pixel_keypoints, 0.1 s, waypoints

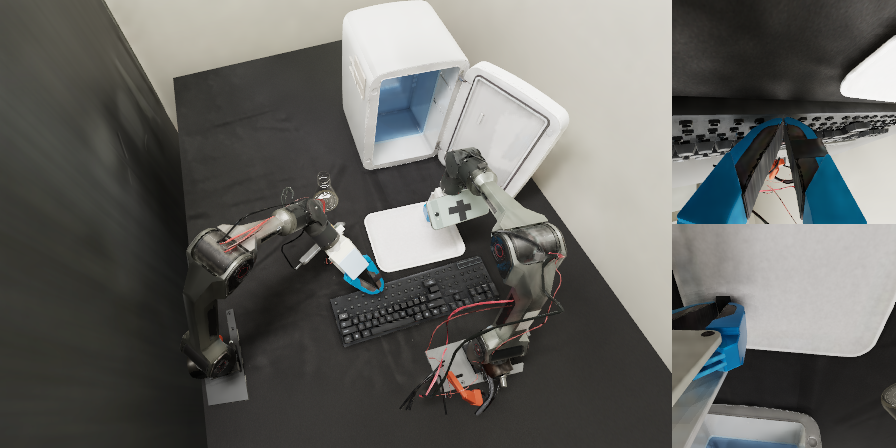R 294 -25 1069, 1 42 91, -96 25 -11, 14. L 110 170 958, 58 68 45, 72 -68 11, 0. Camera 955, -2 -48 -88

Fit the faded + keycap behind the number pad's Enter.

R610453480604482481595485482 L516557517541596519536603519
